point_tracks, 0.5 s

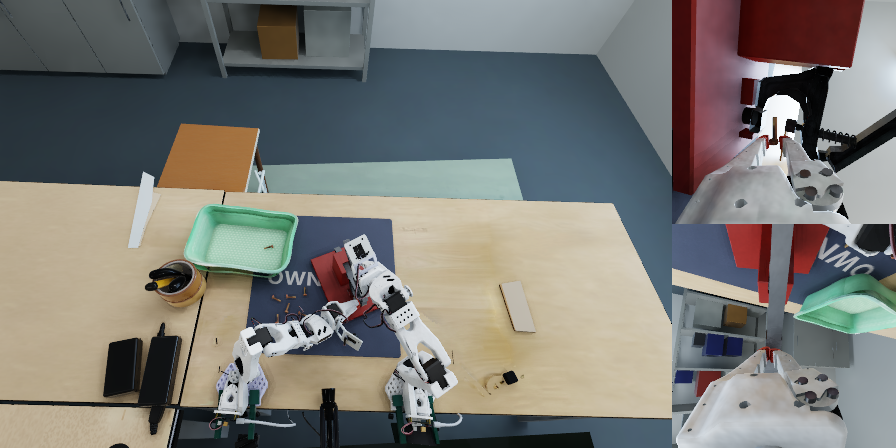R 35 91 755, -41 -32 85, -87 43 -25, 0. L 51 190 837, 83 -32 46, 15 -67 -73, 9. Camera 871, 2 -52 -85
0: (380.9, 292.8, 0.653)
1: (356.0, 263.6, 0.758)
2: (348.1, 267.9, 0.753)
10: (314.2, 325.5, 0.782)
11: (358.2, 299.9, 0.826)
12: (355.9, 305.9, 0.848)

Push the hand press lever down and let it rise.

0: (383.6, 293.1, 0.628)
1: (357.6, 263.2, 0.733)
2: (349.4, 267.6, 0.728)
10: (305.6, 327.7, 0.774)
11: (349.6, 302.3, 0.824)
12: (348.0, 306.5, 0.839)
